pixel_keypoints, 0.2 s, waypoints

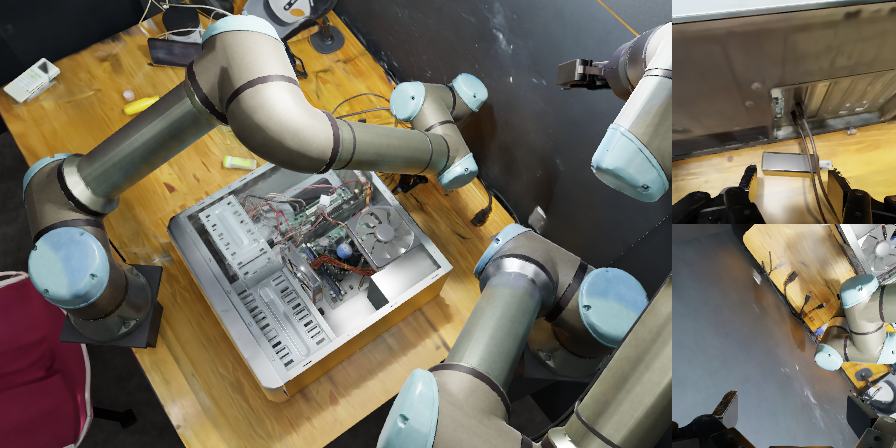R 371 -197 860, 3 -9 100, -100 -7 2, 88. L 123 -101 1425, -46 53 71, -39 -84 37, 60. Camera 1329, 1 -40 -92

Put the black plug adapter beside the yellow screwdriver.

L581394506545417506561463505
